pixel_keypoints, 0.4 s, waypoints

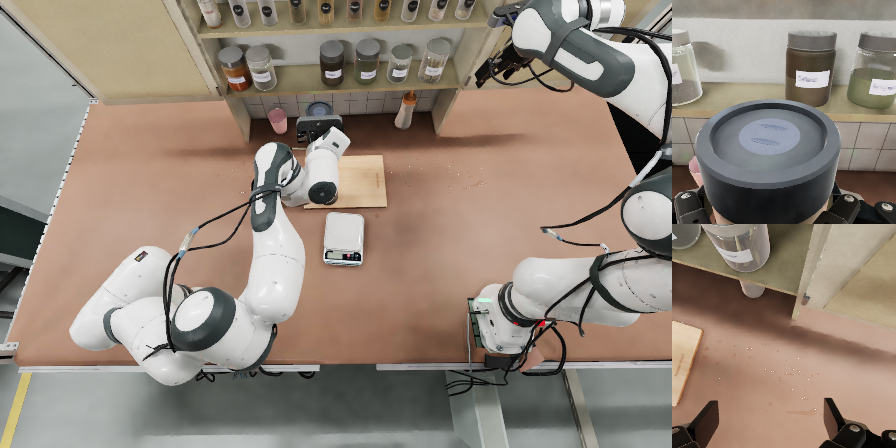R 453 -415 839, -5 19 98, 94 -31 11, 84. L -51 -334 935, -4 -74 67, 100 -5 1, 81. Camera 1048, -1 -36 -93

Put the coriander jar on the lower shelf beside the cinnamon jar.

R681241500637297499670281501 L468318495477291498453296494
